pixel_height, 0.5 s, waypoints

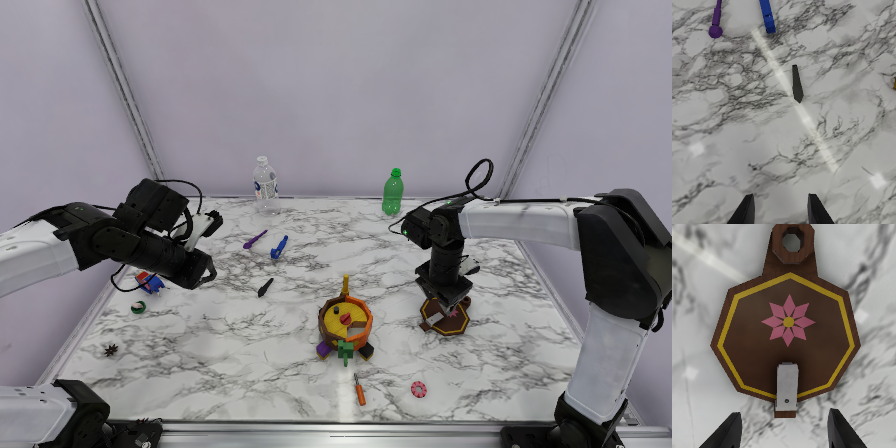R 240 595 443, 13 99 0, 54 -7 -84, 46. L -254 483 428, 25 85 47, 88 0 -47, 34. Camera 659, 1 64 77, 100 -1 0

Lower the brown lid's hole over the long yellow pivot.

R438305065515503489485 L205272176500500500501
